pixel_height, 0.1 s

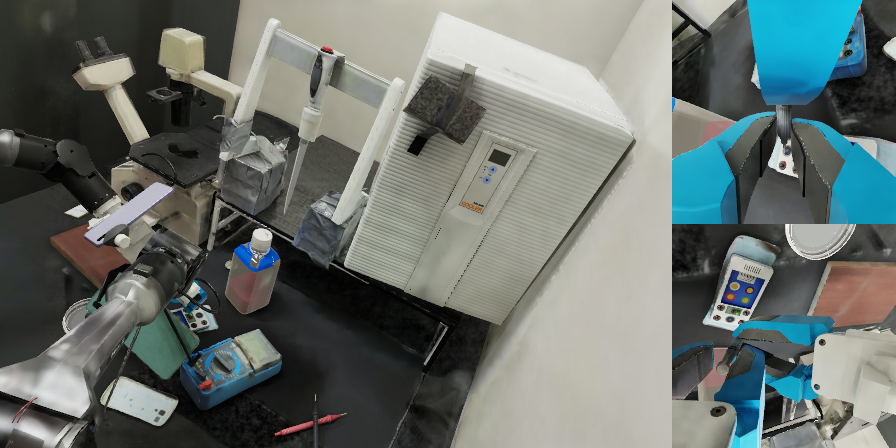R -94 660 633, -4 80 59, -84 -35 41, 26. L -96 705 671, 77 61 -19, -55 48 -68, 11. Camera 806, 16 56 81, 96 -28 0

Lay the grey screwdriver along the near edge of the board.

R194295169499500495499 L183294100509505499489
